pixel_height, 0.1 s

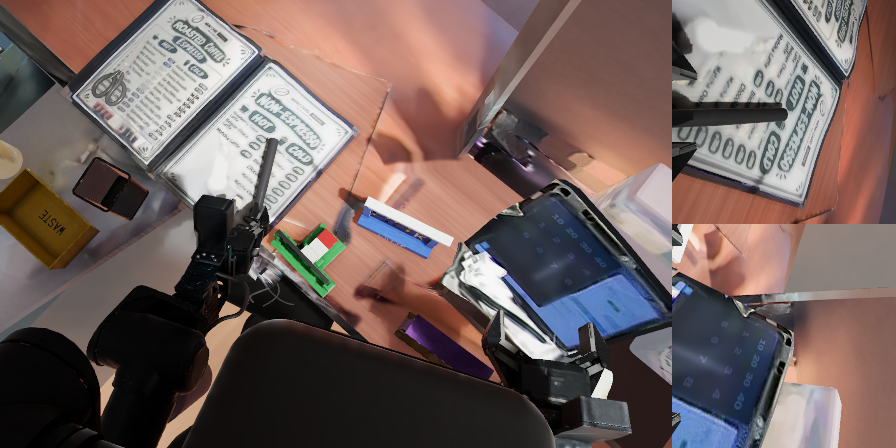R 268 639 17, 13 28 95, 99 0 -14, 107. L -152 801 184, 18 64 75, 97 0 -23, 47. Camera 853, 0 98 20, 100 0 0

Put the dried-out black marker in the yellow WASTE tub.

L251218042498497500499
